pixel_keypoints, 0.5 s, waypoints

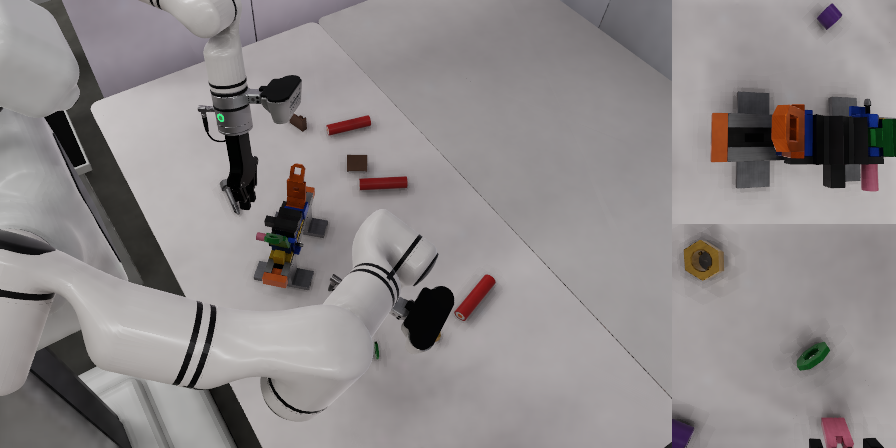R 7 180 954, -21 45 87, -50 71 -49, 32. L -154 -43 1025, 5 81 58, -23 58 -78, 19. Camera 935, 0 -57 -82

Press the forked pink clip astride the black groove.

R518636521508655517494687522 L402372500409472502415456498
